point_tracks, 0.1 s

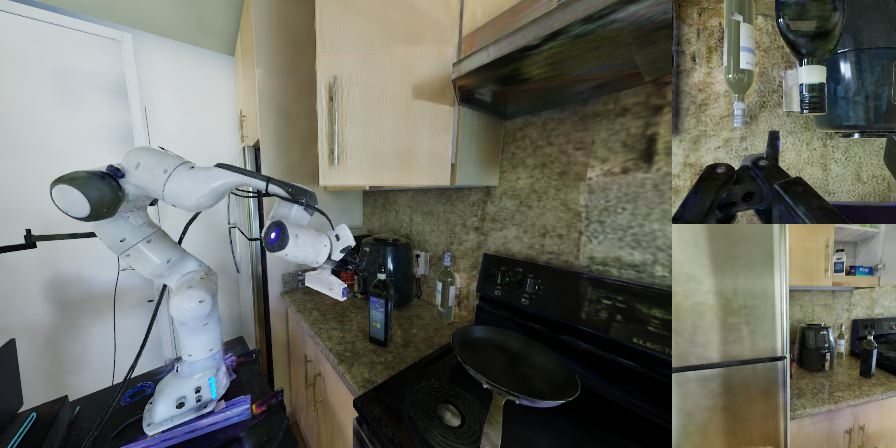R 85 131 689, 61 33 72, -74 -10 67, 69. Camera 563, -1 -99 -14
0: (340.3, 256.5, 0.602)
1: (374.0, 267.9, 0.660)
2: (351.3, 261.5, 0.719)

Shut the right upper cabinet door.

0: (339.9, 240.0, 0.553)
1: (373.3, 245.6, 0.628)
2: (349.5, 242.4, 0.675)
